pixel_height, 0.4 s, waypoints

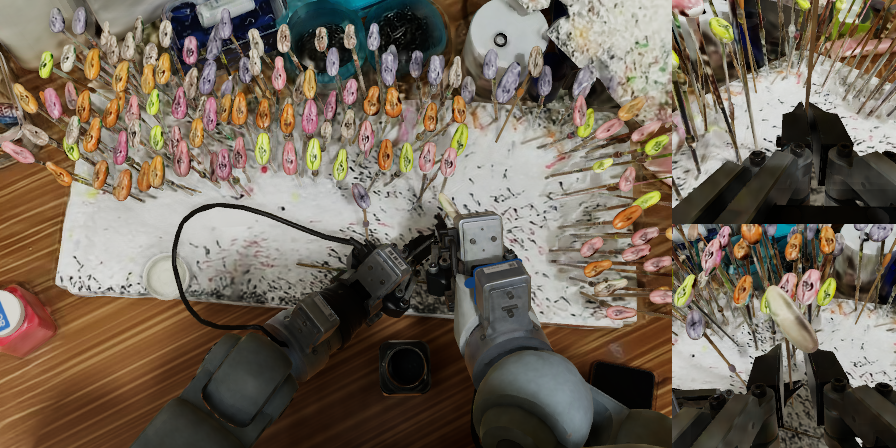R 121 958 254, -13 67 73, 98 0 18, 14. L 122 1049 256, 72 33 61, 64 0 -77, 3. Camera 1210, 0 97 25, 100 0 0

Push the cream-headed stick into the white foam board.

R474237283500500501501 L438237159500500500497
